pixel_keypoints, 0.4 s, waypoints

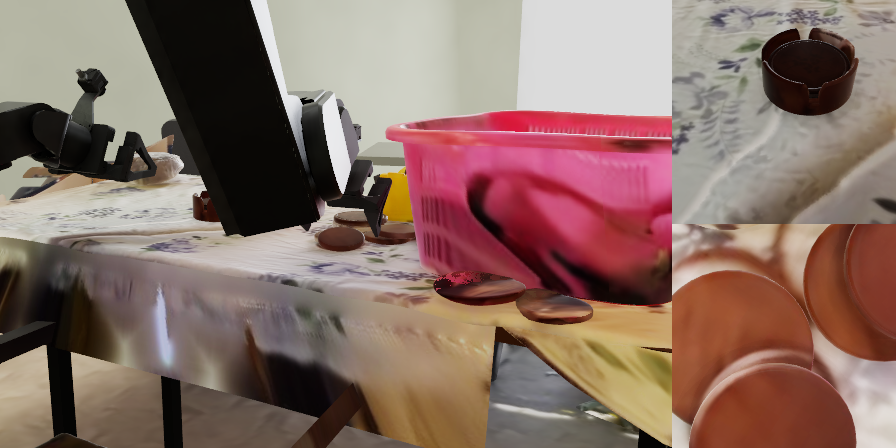R 7 1 1025, 18 75 64, 93 8 -36, 99. L -302 -82 1053, 45 22 87, 87 11 -48, 100. Camera 250, 0 -98 -21

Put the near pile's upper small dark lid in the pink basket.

R489411506466508505545519506 L223373500319419501259409499
